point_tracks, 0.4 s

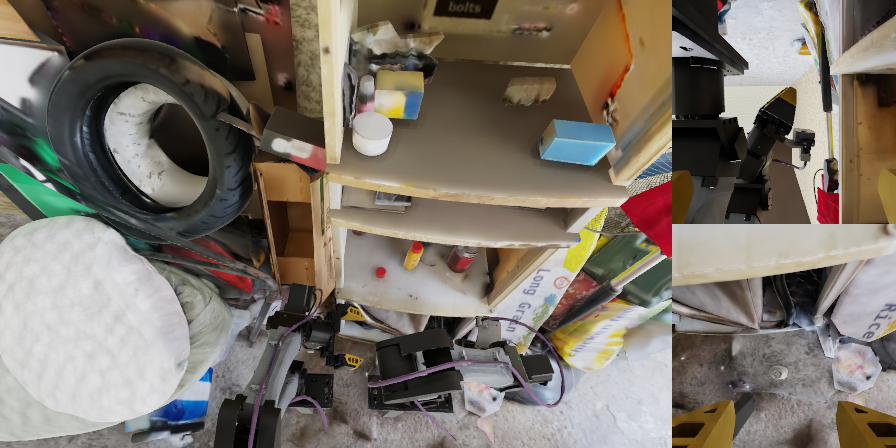R 352 321 901, 6 2 100, 98 17 -6, 47. L 57 283 858, 92 25 29, 6 -84 53, 92. Camera 1482, -1 -54 -84
0: (489.3, 365.5, 0.782)
1: (458.7, 345.2, 0.903)
2: (485.0, 350.1, 0.899)
10: (313.2, 330.8, 0.823)
11: (359.5, 316.3, 0.888)
12: (358.4, 362.5, 0.829)

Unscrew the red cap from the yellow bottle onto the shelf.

0: (462.5, 332.6, 0.751)
1: (442.8, 310.6, 0.875)
2: (468.8, 323.2, 0.862)
10: (313.2, 330.9, 0.823)
11: (359.5, 316.1, 0.888)
12: (358.4, 362.8, 0.828)
